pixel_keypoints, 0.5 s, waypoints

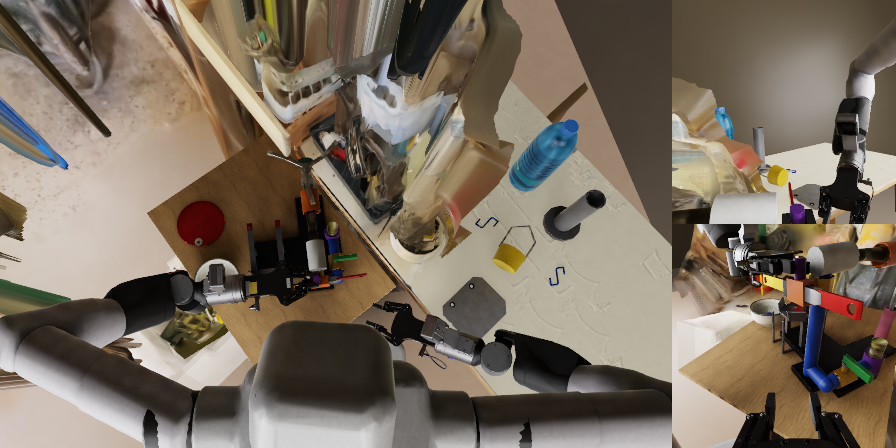R 86 196 1147, -90 -27 34, 37 -89 28, 31. L -47 113 1079, 99 -11 -7, 9 96 -28, 13. Camera 1223, 1 -30 -95

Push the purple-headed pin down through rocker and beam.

R594661499534657497547608498 L419593501477602499475566503
